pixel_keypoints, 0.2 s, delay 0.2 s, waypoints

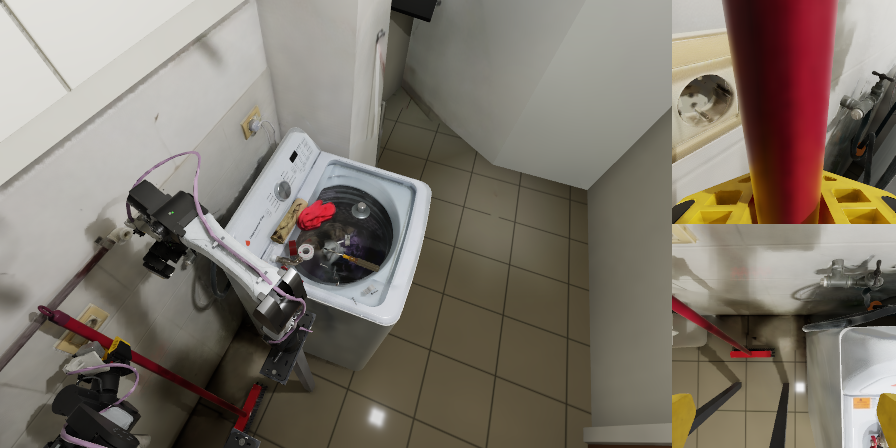R -382 63 789, -44 36 83, 36 -77 52, 94. L -591 314 872, -29 -68 67, 94 -33 8, 24. Camera 1006, 0 -55 -84

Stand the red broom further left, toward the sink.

R344514500327569500356511500 L278749519290680520282683521
